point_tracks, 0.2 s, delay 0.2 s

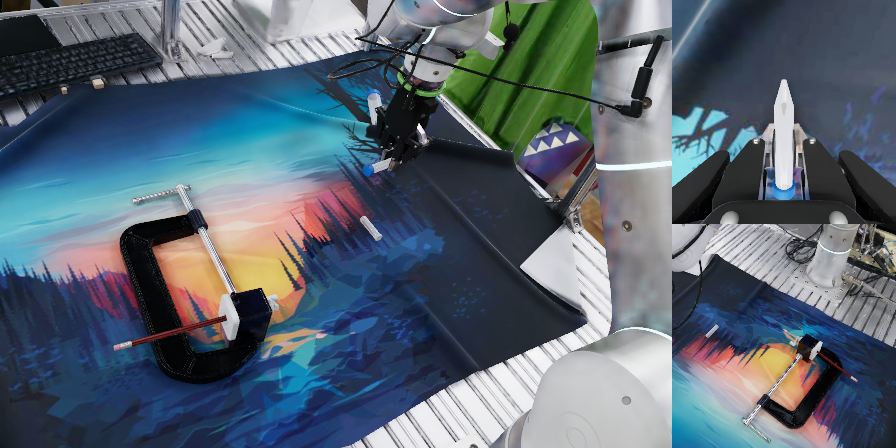R 106 -124 1266, -23 67 71, 61 67 -43, 16. Camera 815, 22 -66 -71
0: (408.7, 112.7, 1.181)
1: (384.2, 155.4, 1.274)
2: (395.9, 166.7, 1.259)

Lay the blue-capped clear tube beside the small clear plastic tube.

0: (415.5, 100.2, 1.145)
1: (391.9, 147.8, 1.233)
2: (400.0, 153.9, 1.226)
